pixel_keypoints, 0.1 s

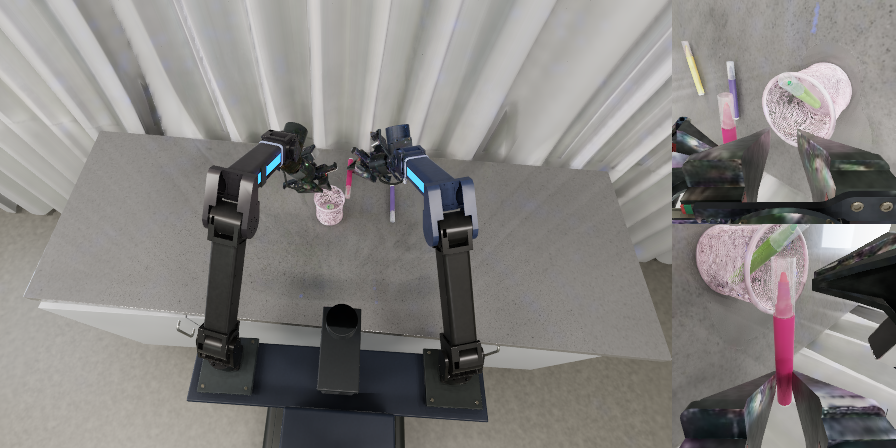R 46 -160 1055, -71 1 70, -64 -41 -65, 14. L -33 -100 1033, 52 35 78, -85 23 47, 25. Camera 1015, 1 -45 -89

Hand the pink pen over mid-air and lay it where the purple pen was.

R543412503511419492507414500 L458420502481447500496436486
